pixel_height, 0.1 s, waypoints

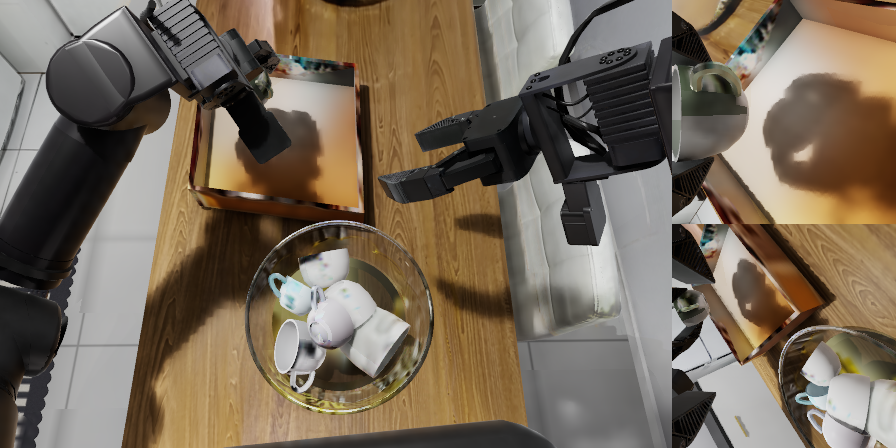R 78 498 279, -70 69 18, -53 -32 -79, 93. L -135 587 472, 0 85 53, -83 30 -47, 77. Camera 714, 1 93 38, 100 -1 0

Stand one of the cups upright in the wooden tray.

R396165216500500500501 L242073119510497525460
